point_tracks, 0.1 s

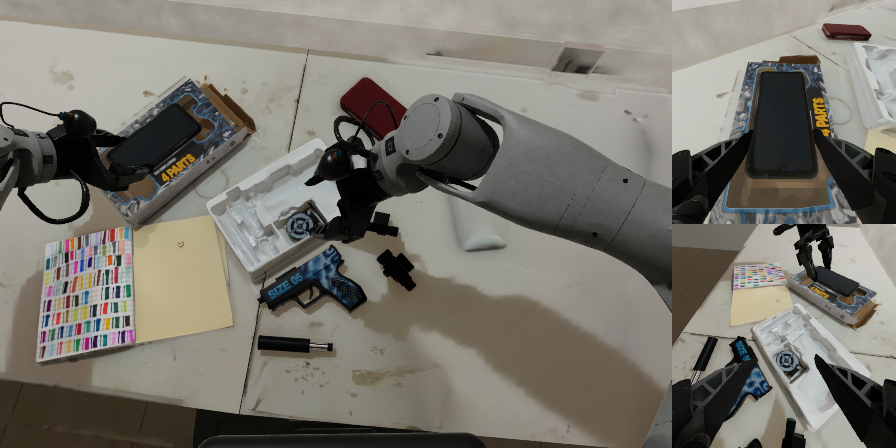R -36 -27 747, -64 27 71, 0 -93 36, 82. L -350 -122 861, 49 -14 86, 70 65 -29, 79. Camera 806, 0 -36 -93
0: (366.5, 179.7, 0.661)
1: (311.2, 238.1, 0.729)
2: (312.5, 176.2, 0.765)
10: (69.9, 155.9, 0.758)
11: (152.4, 172.0, 0.846)
12: (119.2, 137.1, 0.875)

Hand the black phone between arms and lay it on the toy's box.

0: (366.3, 179.7, 0.661)
1: (311.1, 238.3, 0.729)
2: (312.4, 176.0, 0.765)
10: (71.9, 157.7, 0.762)
11: (151.0, 170.8, 0.853)
12: (123.4, 141.8, 0.877)
